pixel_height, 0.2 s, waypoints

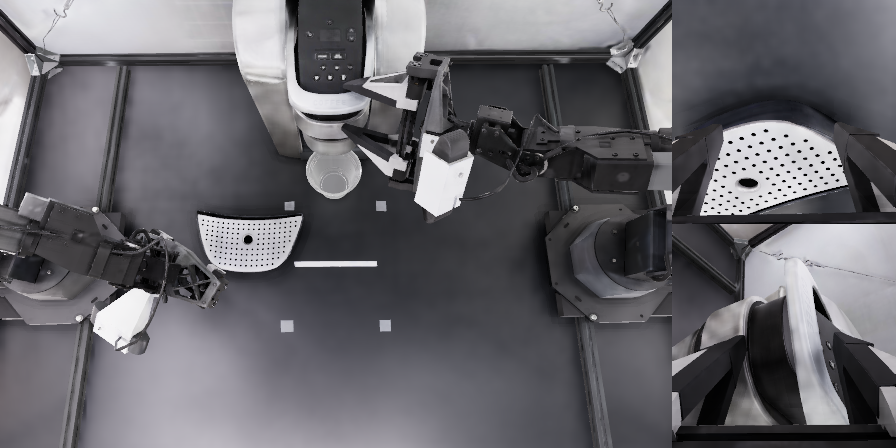R 19 460 276, -94 14 32, 6 -84 55, 48. L -226 714 135, 11 98 14, -85 2 53, 61. Camera 785, -1 96 28, 100 1 0

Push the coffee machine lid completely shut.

R348140284517497494499 L197269065499498503500
